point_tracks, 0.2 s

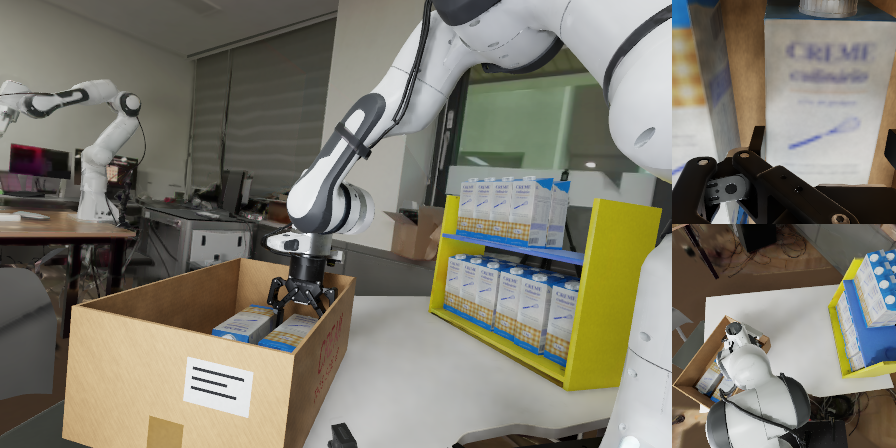R -80 228 758, -14 99 3, 96 15 -24, 87. Camera 359, 12 -99 -7
0: (306.5, 275.6, 0.755)
1: (275.6, 325.7, 0.771)
2: (322.5, 336.6, 0.745)

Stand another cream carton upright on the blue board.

0: (300.4, 293.7, 0.749)
1: (269.7, 343.8, 0.766)
2: (317.1, 355.1, 0.740)
